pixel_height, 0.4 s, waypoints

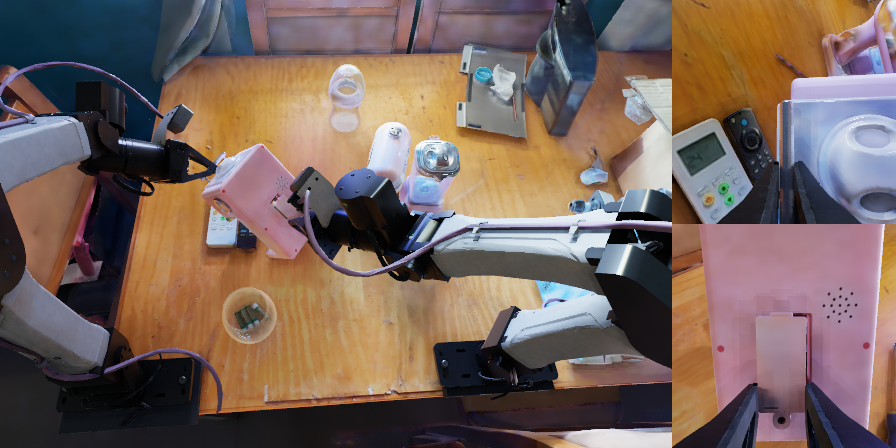R -40 580 314, -72 54 44, 52 1 85, 25. L -210 584 414, 76 59 27, 65 -66 -38, 7. Camera 716, 3 89 46, 100 -4 0

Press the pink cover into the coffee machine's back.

R302215134498498495495 L209169132500500499493
